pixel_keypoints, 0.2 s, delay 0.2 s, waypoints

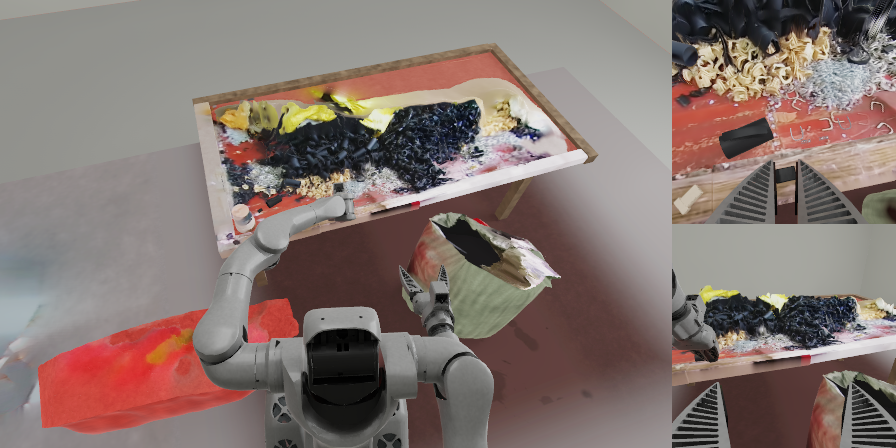R 263 139 1213, -4 -58 81, 100 -3 2, 119. L 6 -44 1559, -6 3 100, 99 -9 6, 20. Camera 1320, 1 -55 -83

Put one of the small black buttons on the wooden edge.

R594610500564568500606566500 L503482502505484502498485502
